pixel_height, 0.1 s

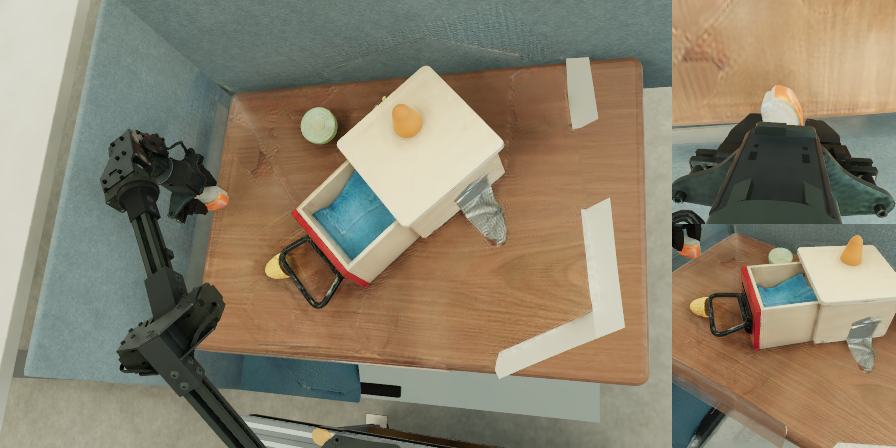R -475 722 278, 0 100 -1, -17 -1 -98, 28. Camera 784, -34 90 27, 94 35 0

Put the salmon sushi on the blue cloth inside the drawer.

R208195064500499500472
